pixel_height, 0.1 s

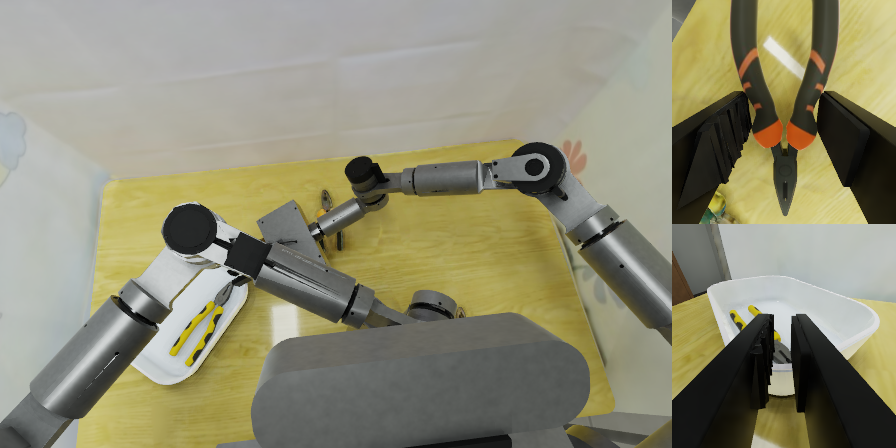R -184 751 198, -87 25 -43, -44 0 90, 12. L 71 756 41, -14 98 -15, -73 0 68, 47. Camera 824, 0 93 38, 100 0 0

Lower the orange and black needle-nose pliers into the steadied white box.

R240276070501500499501 L376363068500500500454
